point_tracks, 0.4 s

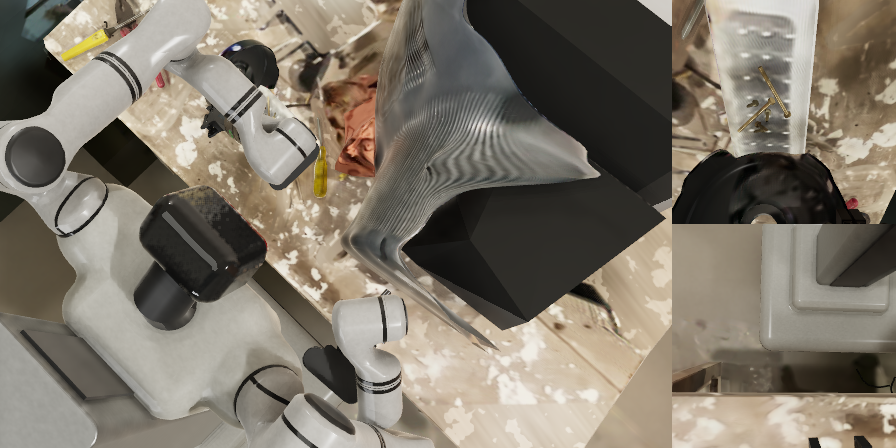R 33 167 1239, -5 15 99, -75 -65 7, 31. L -211 -199 1288, -44 -28 85, -70 70 -13, 3. Camera 1345, 0 -20 -98
0: (361.8, 322.5, 1.121)
1: (367.6, 334.2, 1.237)
2: (344.4, 313.9, 1.241)
10: (237.3, 120.9, 1.186)
11: (209.6, 113.8, 1.287)
12: (219.1, 104.9, 1.290)

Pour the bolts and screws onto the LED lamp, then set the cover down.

0: (361.9, 322.5, 1.121)
1: (367.7, 334.3, 1.237)
2: (344.3, 313.8, 1.241)
10: (224.7, 104.6, 1.159)
11: (207.2, 108.6, 1.270)
12: (215.7, 100.7, 1.272)
